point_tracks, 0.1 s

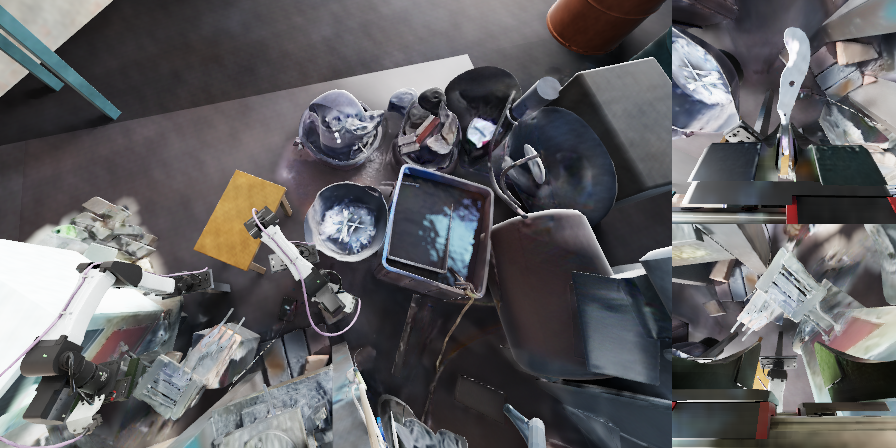R -604 439 796, 10 69 72, -97 22 -7, 87. L -46 267 1061, 23 38 90, -35 89 -29, 11. Camera 1477, 1 -27 -96
0: (96.0, 362.7, 0.709)
1: (145.3, 371.5, 0.799)
2: (107.2, 381.1, 0.792)
10: (314.5, 288.0, 0.954)
11: (322.5, 297.2, 1.057)
12: (325.4, 289.5, 1.066)

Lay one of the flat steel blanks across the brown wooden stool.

0: (96.0, 362.7, 0.709)
1: (145.3, 371.5, 0.799)
2: (107.2, 381.0, 0.792)
10: (303.5, 292.9, 0.951)
11: (312.4, 301.3, 1.055)
12: (314.9, 296.5, 1.060)
